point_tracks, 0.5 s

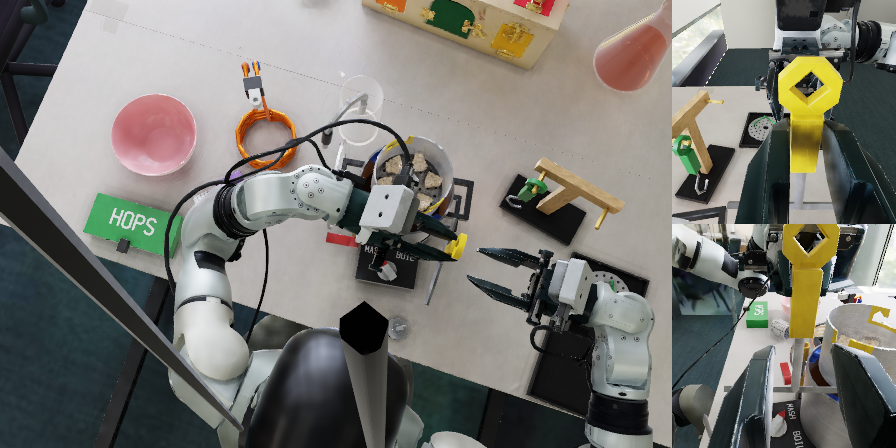R 173 50 701, -94 -33 12, 35 -92 19, 29. L 131 28 680, 93 36 5, -35 92 -19, 16. Camera 936, 0 -20 -98
0: (582.1, 301.9, 0.687)
1: (475.8, 285.7, 0.696)
2: (488.3, 247.4, 0.705)
10: (352.8, 210.3, 0.674)
11: (445.3, 262.8, 0.677)
12: (455.0, 233.8, 0.683)

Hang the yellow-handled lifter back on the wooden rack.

0: (582.1, 302.0, 0.686)
1: (475.7, 285.7, 0.696)
2: (488.4, 247.3, 0.705)
10: (352.9, 212.9, 0.677)
11: (447.1, 258.8, 0.681)
12: (452.5, 242.7, 0.684)
